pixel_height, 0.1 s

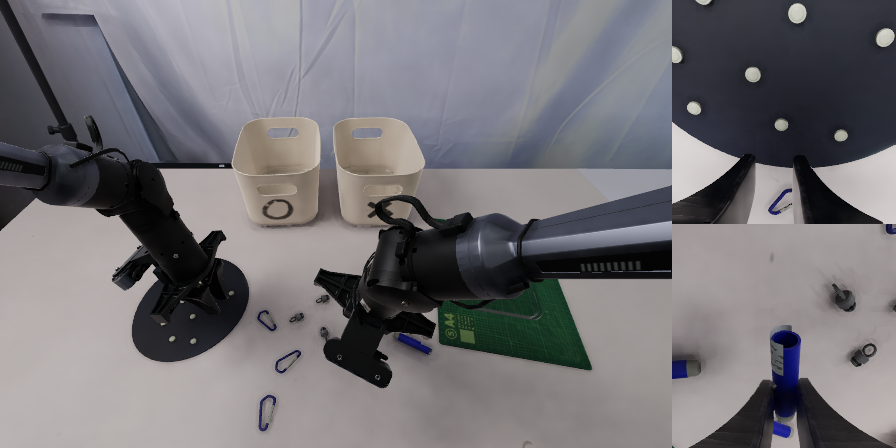R 42 429 268, -8 92 38, -90 -23 37, 12. L -196 447 304, 25 97 -7, 22 1 98, 22. Camera 493, 0 68 74, 100 0 0

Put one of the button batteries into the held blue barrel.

R357309074503512524488 L214300046500500500499
